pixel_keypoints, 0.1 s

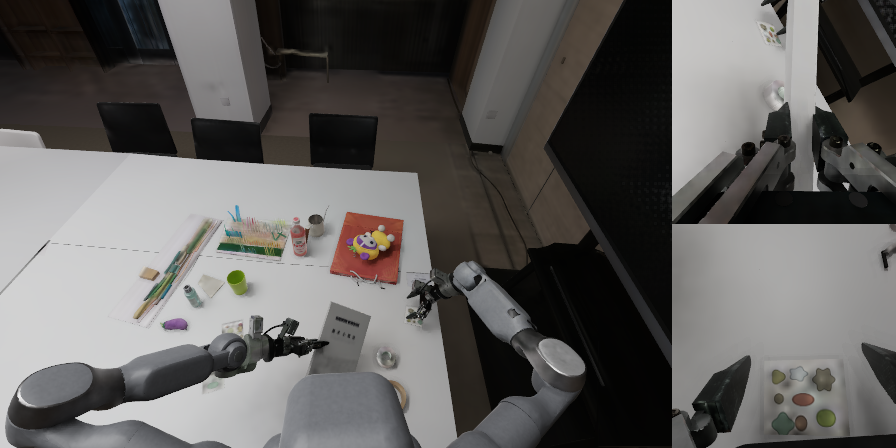R 277 325 1234, -53 52 67, 19 -70 69, 88. L -34 367 984, 85 10 52, 53 -5 -85, 14. Camera 1161, 0 -69 -72

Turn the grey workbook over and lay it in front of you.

R601611495577647496580607501 L456698497493694504489692492
